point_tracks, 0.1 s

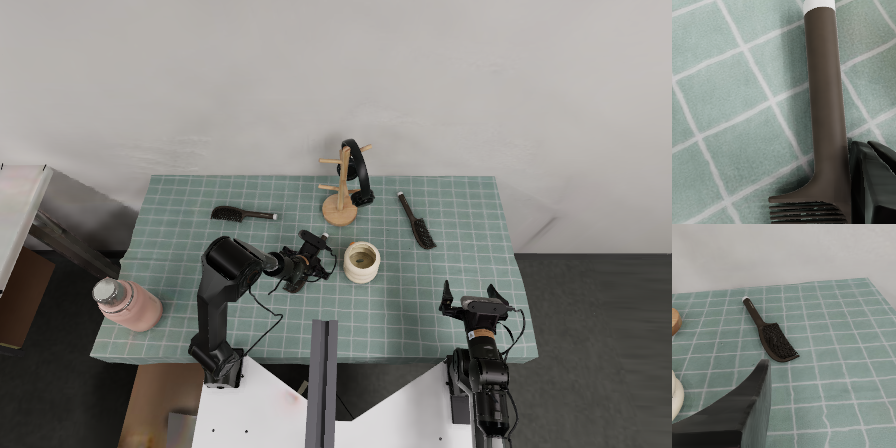R 321 154 927, 6 -67 74, 100 9 0, 100. L -60 114 1163, 29 1 96, 83 49 -26, 0. Camera 1099, 1 -47 -88
0: (479.4, 331.0, 0.837)
1: (443.9, 285.5, 0.927)
2: (493.2, 289.8, 0.927)
10: (301.6, 265.1, 1.048)
11: (319.0, 263.2, 1.160)
12: (313.6, 259.8, 1.165)

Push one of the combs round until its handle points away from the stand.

0: (479.5, 331.0, 0.837)
1: (443.9, 285.5, 0.926)
2: (493.2, 289.8, 0.926)
10: (292.4, 259.7, 1.053)
11: (307.9, 259.7, 1.168)
12: (302.4, 256.5, 1.172)
